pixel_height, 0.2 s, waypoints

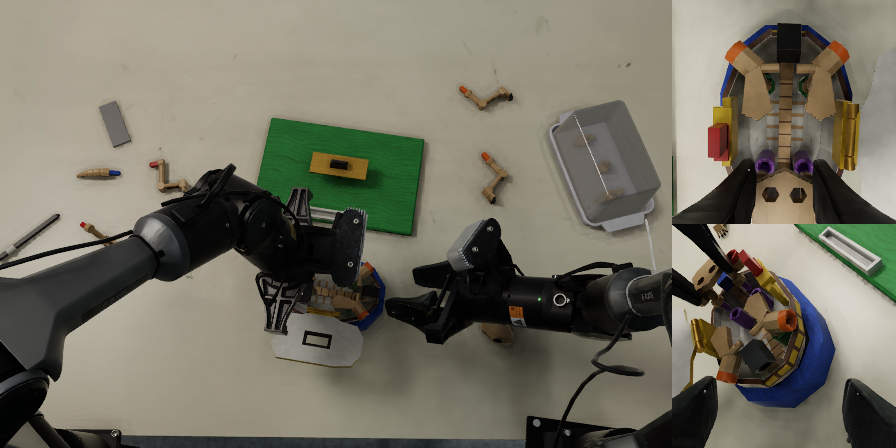R 79 798 190, -83 53 20, 51 56 65, 69. L -41 778 204, 25 97 -2, -16 2 -99, 31. Camera 865, -1 94 33, 100 1 0

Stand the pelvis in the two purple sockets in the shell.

R410291067500500500499 L311278081501500501490
